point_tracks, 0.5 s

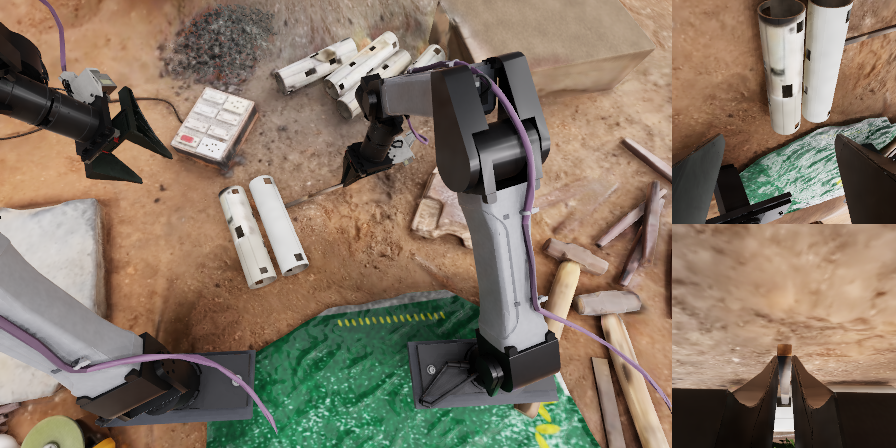R 29 -104 712, -21 47 86, 40 84 -36, 9. L -331 -107 523, 41 17 90, 82 -49 -29, 78. Camera 661, 1 -36 -93
0: (362.3, 146.3, 0.609)
1: (345.6, 176.3, 0.717)
2: (350.5, 185.6, 0.707)
10: (65.6, 133.8, 0.416)
11: (167.4, 148.0, 0.509)
12: (131.7, 178.5, 0.537)

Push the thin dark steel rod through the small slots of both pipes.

0: (352.4, 148.1, 0.601)
1: (337.6, 179.2, 0.708)
2: (341.0, 185.8, 0.701)
10: (65.6, 133.8, 0.416)
11: (167.6, 147.8, 0.509)
12: (131.6, 178.5, 0.537)
